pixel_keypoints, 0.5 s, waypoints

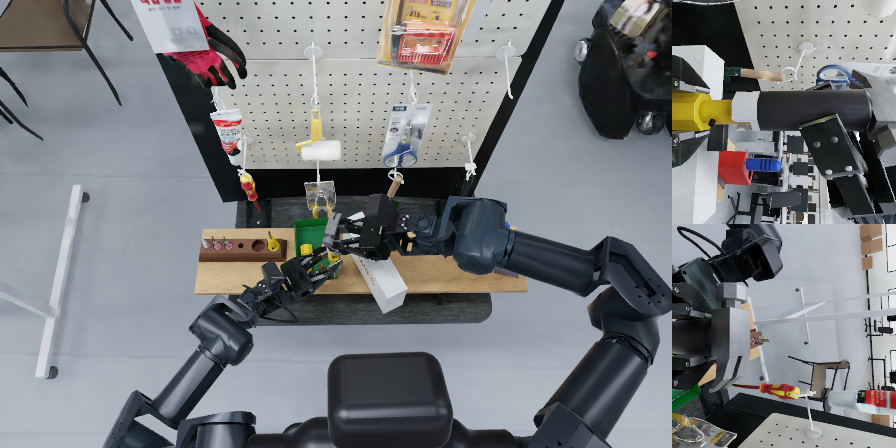R -2 27 996, -86 2 51, 24 -87 44, 30. L -5 79 1096, 85 -47 24, 53 75 -39, 30. Camera 1322, -2 -44 -90

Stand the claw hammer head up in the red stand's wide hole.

R551524515498531521501519508 L452585487500551493495541482
